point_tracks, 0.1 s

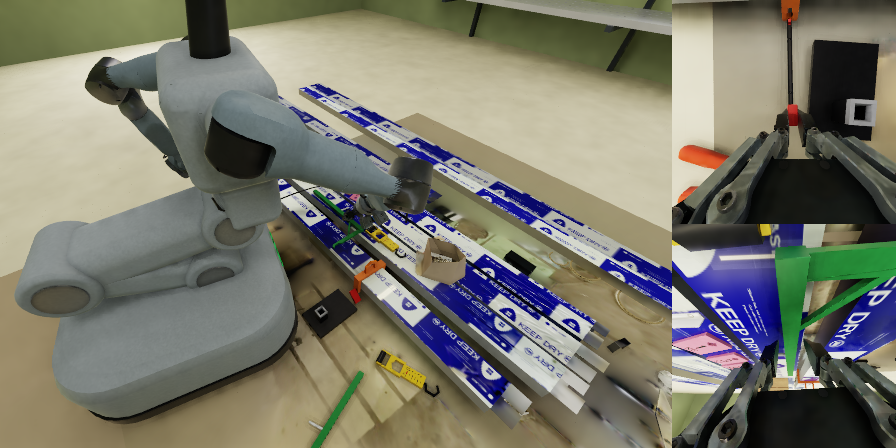R 46 -29 1270, -35 23 91, -78 45 -42, 37. L -516 -124 1431, 33 48 82, 61 55 -57, 12. Camera 973, 0 -71 -71
0: (359.0, 209.3, 1.161)
1: (352.1, 214.2, 1.282)
2: (341.7, 220.2, 1.258)
10: (210.9, 183.1, 1.333)
11: (229.0, 199.6, 1.422)
12: (226.3, 196.2, 1.440)

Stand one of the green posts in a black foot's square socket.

0: (358.5, 209.6, 1.166)
1: (351.4, 214.5, 1.286)
2: (341.5, 220.2, 1.263)
10: (214.4, 181.8, 1.339)
11: (232.0, 197.5, 1.432)
12: (230.2, 195.4, 1.443)
